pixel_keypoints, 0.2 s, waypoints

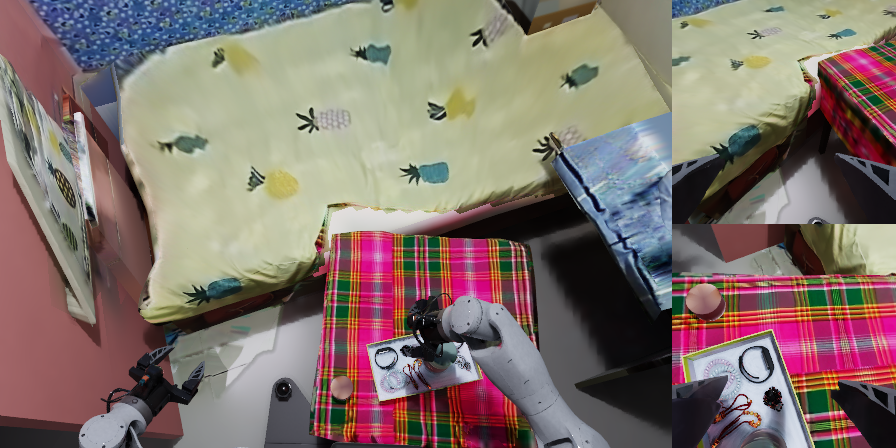R 186 269 1154, -44 30 85, 15 -90 40, 79. L -350 312 1084, 33 -41 85, 91 38 -17, 79. Camera 1357, -1 -44 -90

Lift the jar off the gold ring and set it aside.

R607661517589705520588646521
